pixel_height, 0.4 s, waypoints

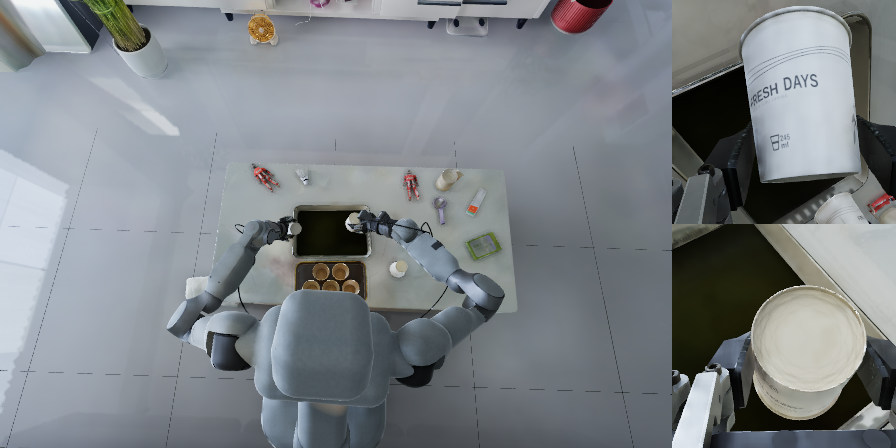R 92 1378 445, -58 71 39, 55 0 83, 57. L -161 1373 404, 36 88 32, 16 -40 90, 57. Camera 1494, 1 96 29, 100 -1 0

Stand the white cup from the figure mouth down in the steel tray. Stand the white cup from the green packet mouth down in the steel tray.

R349218064500500499498 L307219112478466457498
